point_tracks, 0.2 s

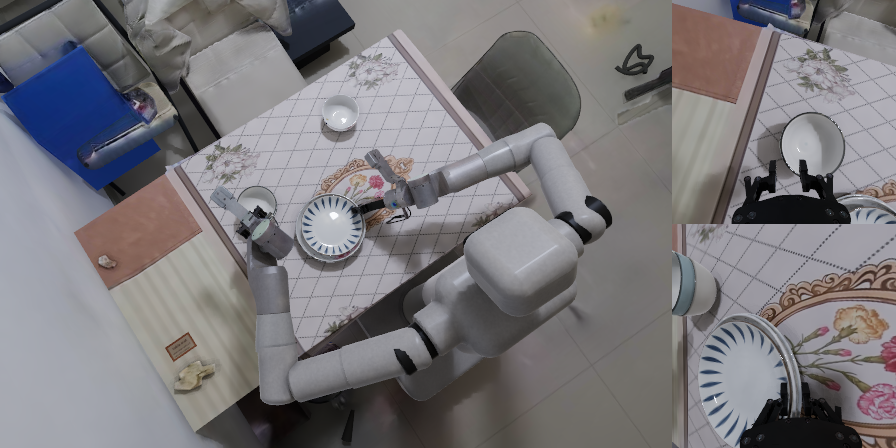R 66 -46 1496, -64 15 76, 68 -36 64, 17. L -240 -13 1367, -39 -19 90, 62 -78 10, 28. Camera 1497, 0 -21 -98
0: (386.7, 201.2, 1.405)
1: (354.1, 210.6, 1.484)
2: (362.1, 206.5, 1.508)
10: (259.2, 228.2, 1.259)
11: (253.9, 212.6, 1.369)
12: (242.8, 226.1, 1.365)

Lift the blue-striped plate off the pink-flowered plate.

0: (386.6, 201.2, 1.405)
1: (355.9, 209.6, 1.490)
2: (360.3, 207.4, 1.502)
10: (261.9, 229.9, 1.268)
11: (258.4, 213.3, 1.379)
12: (247.1, 226.7, 1.376)
